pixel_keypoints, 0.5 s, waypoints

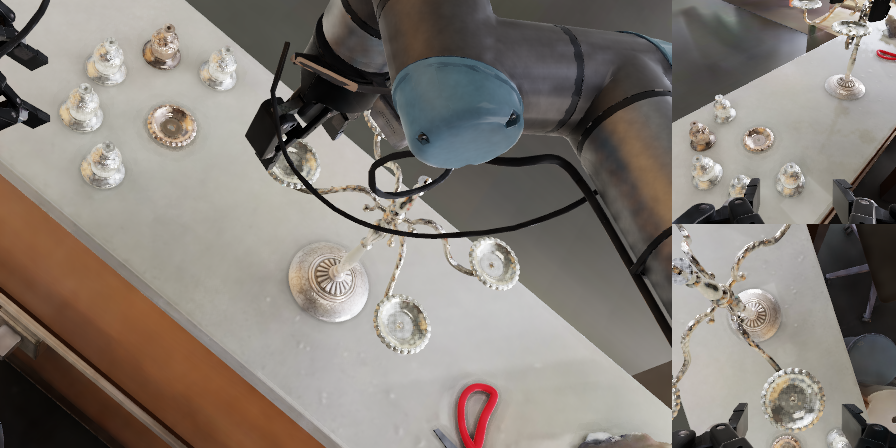R -37 -78 769, -35 42 84, -75 41 -52, 78. L -293 -131 762, 40 29 87, 17 91 -38, 63. Camera 847, 36 -42 -83

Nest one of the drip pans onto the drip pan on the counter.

R494308536488383529417432534 L118207500203352501201252499
